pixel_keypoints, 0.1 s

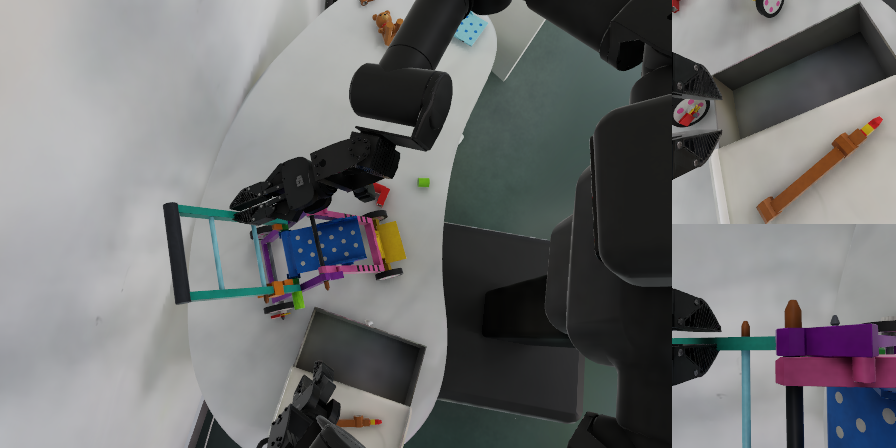R -155 -15 727, -85 29 44, 20 95 -23, 12. L -37 266 775, 0 -13 99, -64 76 10, 29. Camera 963, 0 -24 -97

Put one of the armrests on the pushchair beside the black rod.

R466452500406477498407495502 L482796496475765495492726499
